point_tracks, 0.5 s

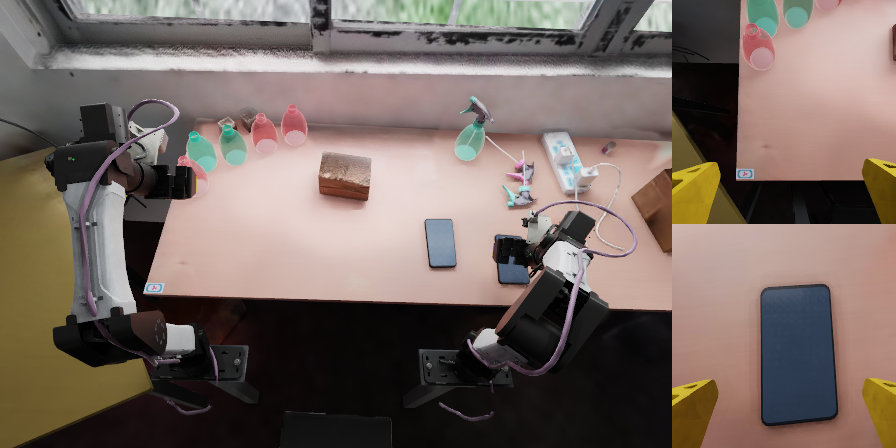R 468 76 967, 5 4 100, 99 11 -6, 94. L -350 -79 770, -1 1 100, 100 1 1, 94. Camera 943, 2 -51 -86
0: (543.5, 255.9, 0.848)
1: (497.4, 251.3, 0.971)
2: (543.5, 256.7, 0.964)
10: (131.2, 176.9, 0.650)
11: (191.1, 185.1, 0.770)
12: (134.3, 184.5, 0.770)

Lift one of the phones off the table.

0: (542.8, 259.9, 0.868)
1: (497.3, 254.1, 0.990)
2: (542.2, 258.7, 0.985)
